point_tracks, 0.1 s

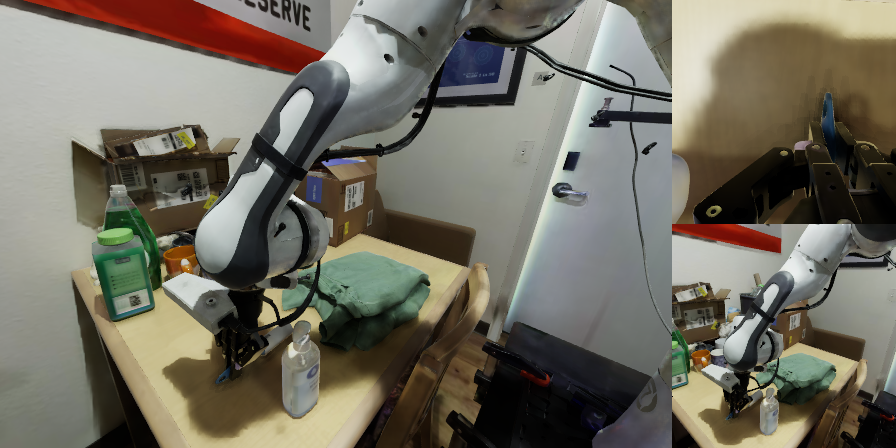R -183 258 466, -17 97 16, -81 -23 54, 10. Camera 424, 5 -94 -33
0: (240.9, 306.5, 0.447)
1: (238.6, 372.9, 0.458)
2: (228.6, 363.9, 0.474)

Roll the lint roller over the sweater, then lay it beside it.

0: (240.9, 306.5, 0.447)
1: (237.6, 371.9, 0.460)
2: (229.5, 364.7, 0.473)
